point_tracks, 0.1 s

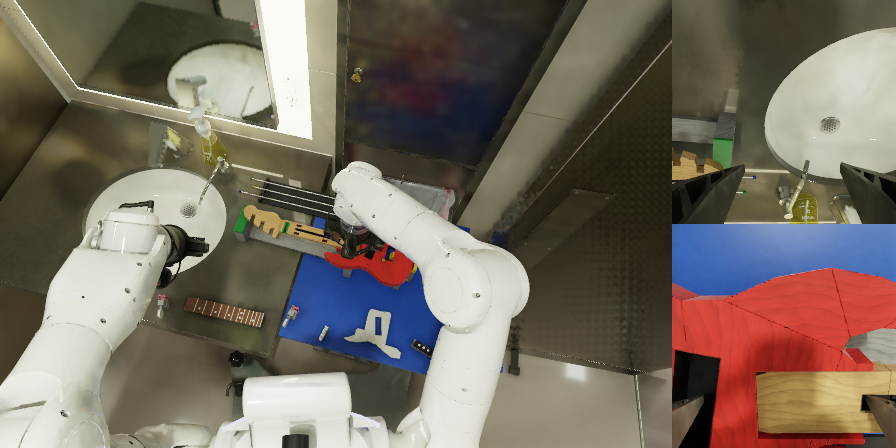R 47 50 1079, 2 38 92, -96 -25 12, 83. L -336 40 937, -9 3 100, -99 -11 -9, 58. Camera 1083, 1 -44 -90
0: (356.1, 225.9, 0.968)
1: (374.6, 249.0, 1.073)
2: (335.1, 238.6, 1.086)
10: (165.4, 242.9, 0.817)
11: (163.9, 240.6, 0.933)
12: (200.3, 244.2, 0.940)

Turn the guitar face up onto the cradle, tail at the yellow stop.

0: (355.9, 225.2, 0.967)
1: (374.3, 248.4, 1.072)
2: (334.7, 237.8, 1.084)
10: (165.4, 242.9, 0.817)
11: (163.6, 240.5, 0.933)
12: (200.5, 244.2, 0.940)
